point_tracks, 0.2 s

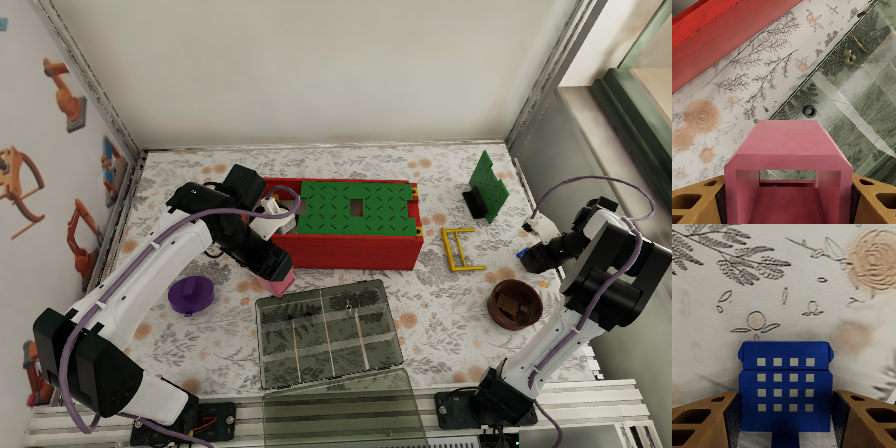R 499 87 981, -17 31 94, 86 -42 29, 46. L -128 83 771, 33 47 82, 78 35 -51, 54. Camera 879, 1 -54 -84
0: (568.2, 246.7, 0.868)
1: (524.3, 264.5, 0.971)
2: (542.8, 252.8, 0.990)
10: (239.2, 239.6, 0.672)
11: (284.8, 273.6, 0.752)
12: (258.8, 258.5, 0.790)

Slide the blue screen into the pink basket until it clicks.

0: (572.9, 240.4, 0.846)
1: (533.8, 255.3, 0.955)
2: (540.0, 251.5, 0.962)
10: (239.1, 239.7, 0.673)
11: (277.2, 269.3, 0.763)
12: (265.7, 262.6, 0.779)
